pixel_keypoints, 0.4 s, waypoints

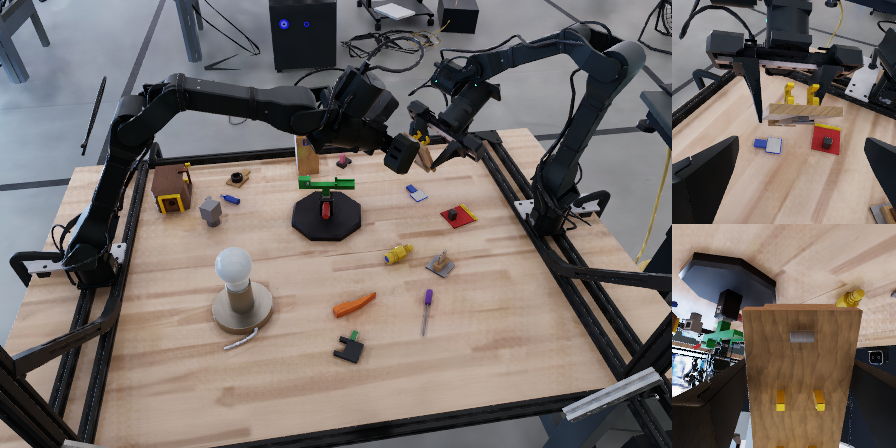R 185 -145 999, -65 76 2, 69 60 -42, 60. L 117 -157 901, 69 0 73, 62 53 -58, 79. Camera 726, 0 -73 -69

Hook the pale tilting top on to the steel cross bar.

R622335496579390485592404499 L520366500580397498542362502
